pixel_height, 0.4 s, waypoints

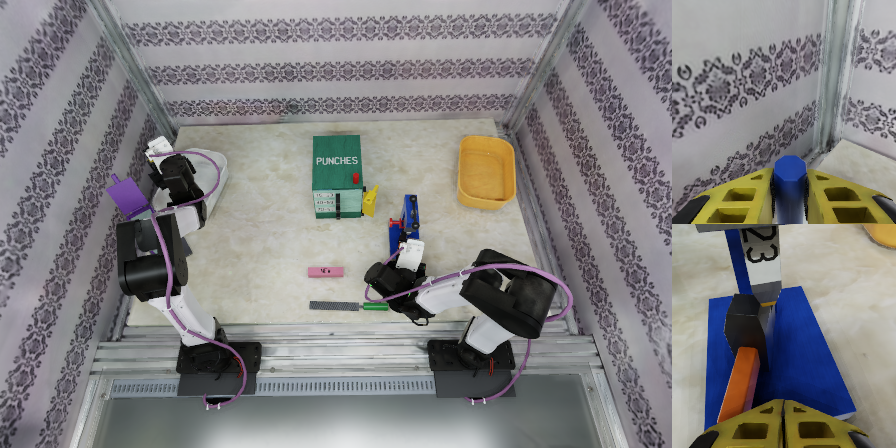R 173 921 419, 22 46 86, 97 -1 -24, 0. L -477 752 632, -64 9 77, 77 1 64, 15. Camera 957, -2 87 49, 100 2 0

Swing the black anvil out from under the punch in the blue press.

R392247045500500501501 L147143252498497499485
